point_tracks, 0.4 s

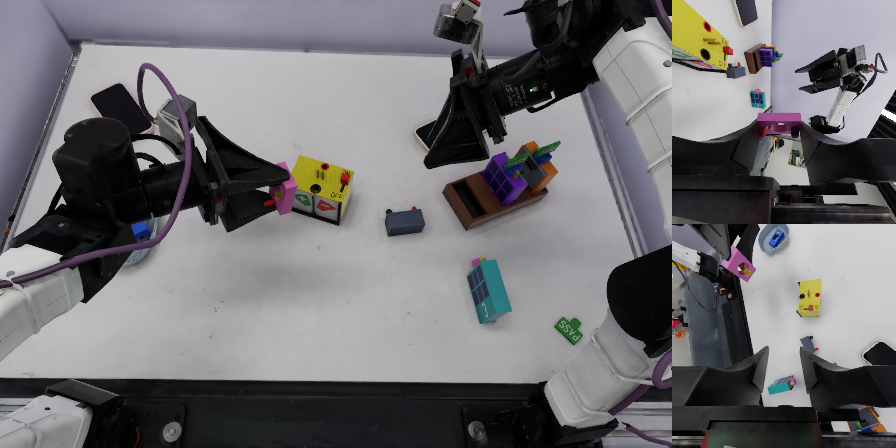R 126 -102 552, -84 25 48, 22 -65 73, 52. L -79 -47 537, 86 -30 41, 23 -49 -84, 62. Camera 698, 3 -44 -90
0: (531.7, 109.3, 0.494)
1: (431.7, 159.9, 0.526)
2: (434.9, 131.3, 0.578)
10: (176.5, 214.4, 0.487)
11: (277.1, 167.0, 0.502)
12: (270.0, 203.9, 0.571)

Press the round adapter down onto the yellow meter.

0: (490.4, 108.9, 0.480)
1: (393.3, 164.9, 0.483)
2: (379.7, 113.7, 0.512)
10: (221.9, 172.9, 0.498)
11: (323.3, 148.5, 0.494)
12: (322.9, 167.7, 0.531)
